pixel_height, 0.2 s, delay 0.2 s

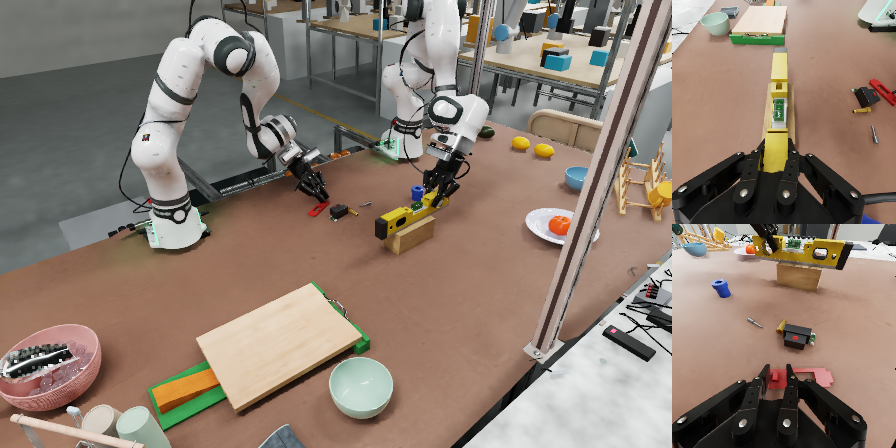R -57 825 1439, 61 70 -36, -49 -3 -87, 29. L 297 739 1254, -43 83 -36, -62 2 78, 33. Camera 857, -1 55 84, 100 1 0

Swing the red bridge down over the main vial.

R325199025503499499501 L430202118500500500467
